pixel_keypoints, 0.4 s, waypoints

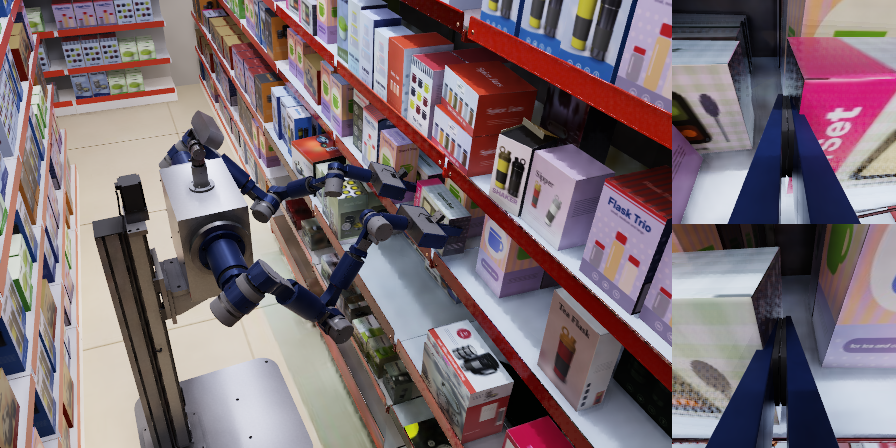R 353 21 1728, 87 12 48, 34 55 -76, 0. L 277 -112 1920, 91 20 35, 21 53 -82, 0. Base. Camera 1442, 0 -83 -56

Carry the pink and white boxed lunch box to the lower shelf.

R587495493618500493621506493 L552429494586443494584439494 B500500500
